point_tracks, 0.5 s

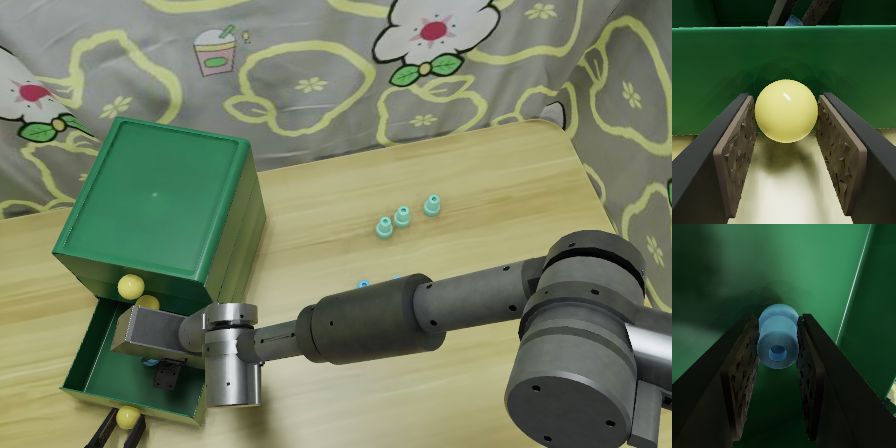R -253 182 860, -50 30 81, -86 -28 -42, 18. L -284 271 823, 21 -58 79, 97 20 -11, 31. Camera 897, 0 -46 -89
0: (181.4, 341.2, 0.762)
1: (169.3, 356.1, 0.868)
2: (142.9, 351.0, 0.852)
10: (76.2, 509.6, 0.728)
11: (142.7, 429.8, 0.820)
12: (107.5, 420.7, 0.826)

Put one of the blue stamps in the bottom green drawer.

0: (181.6, 342.1, 0.764)
1: (164.9, 355.9, 0.867)
2: (148.0, 352.8, 0.856)
10: (76.2, 509.7, 0.728)
11: (138.9, 428.8, 0.821)
12: (111.3, 421.7, 0.825)
